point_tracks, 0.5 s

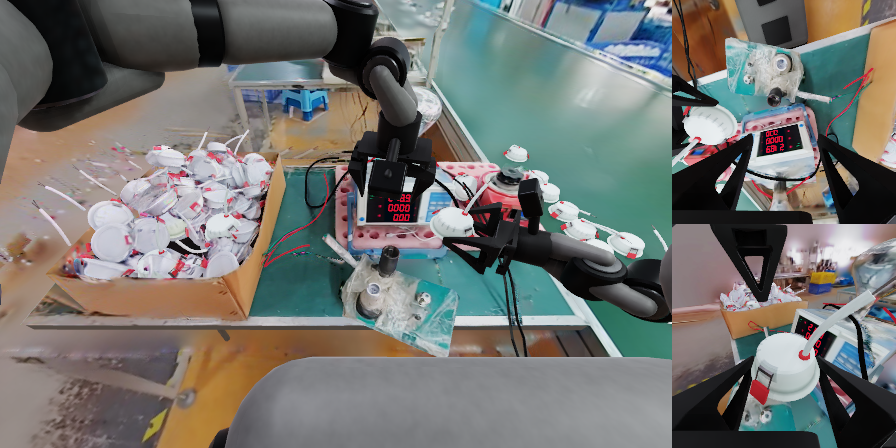R 212 8 485, -85 -24 46, 50 -59 63, 74. L 86 -51 459, 0 70 71, -96 -19 19, 79. Base. Camera 556, 0 -70 -72
0: (535.4, 247.4, 0.430)
1: (448.6, 245.3, 0.456)
2: (460.9, 213.3, 0.515)
10: (399.0, 125.0, 0.374)
11: (358.3, 188.7, 0.469)
12: (417.1, 198.6, 0.450)
base: (0.000, 0.000, 0.000)

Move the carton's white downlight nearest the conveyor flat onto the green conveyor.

0: (575.4, 263.3, 0.417)
1: (483.9, 244.6, 0.469)
2: (499.4, 225.0, 0.511)
10: (360.3, 124.8, 0.383)
11: (327.0, 190.0, 0.472)
12: (384.7, 194.6, 0.464)
